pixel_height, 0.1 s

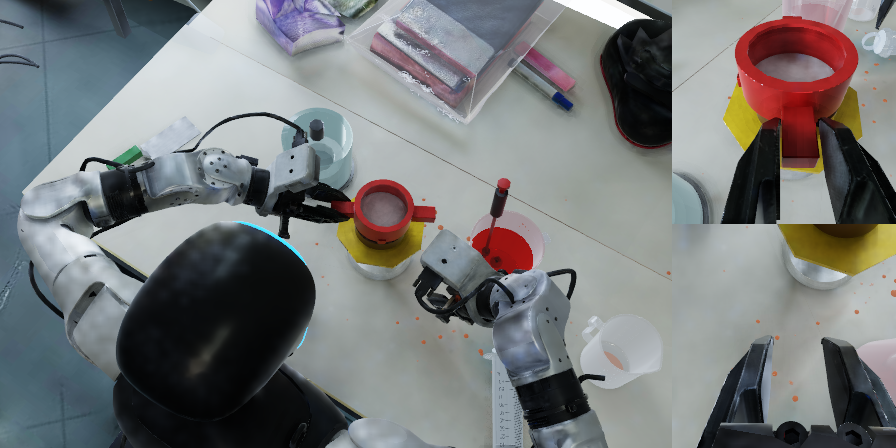R 132 820 320, -42 81 41, 62 -7 78, 26. L 8 808 431, 91 41 -4, -5 0 -100, 18. Camera 927, 0 89 45, 100 0 0

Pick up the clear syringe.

R450325102497536498514 L342209129500502500482
